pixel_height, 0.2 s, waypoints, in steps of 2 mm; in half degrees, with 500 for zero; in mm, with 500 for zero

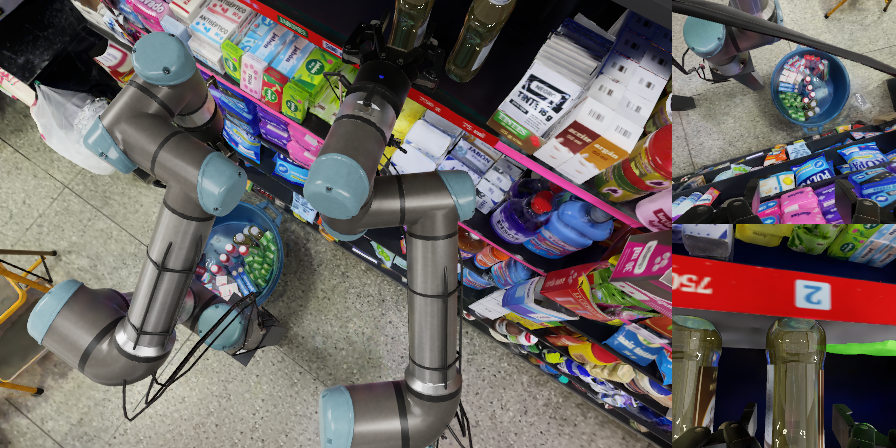R 107 568 448, 36 18 92, -93 0 36, 65. L -236 838 364, 0 100 0, -66 0 76, 64. Camera 2189, 0 97 24, 100 0 0

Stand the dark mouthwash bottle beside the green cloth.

R403037810500500500499 L220151675500500500501
